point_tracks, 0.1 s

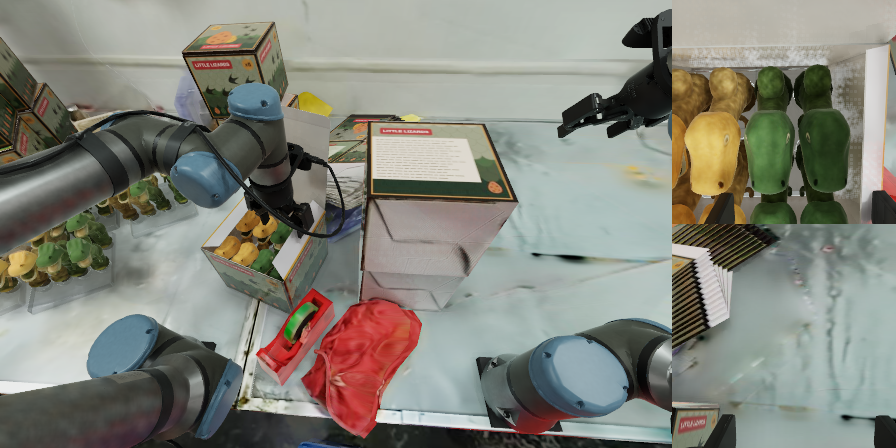R 466 -171 548, 2 17 98, 100 1 -2, 87. L -120 11 668, 1 60 80, 92 31 -25, 88. Camera 756, -1 -61 -79
0: (650.3, 94.3, 0.430)
1: (554.9, 133.3, 0.549)
2: (612.7, 133.4, 0.547)
10: (274.5, 192.7, 0.572)
11: (304.8, 236.3, 0.655)
12: (263.8, 221.5, 0.681)

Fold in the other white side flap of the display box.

10: (270.5, 193.0, 0.578)
11: (301.1, 236.1, 0.660)
12: (260.6, 221.5, 0.687)
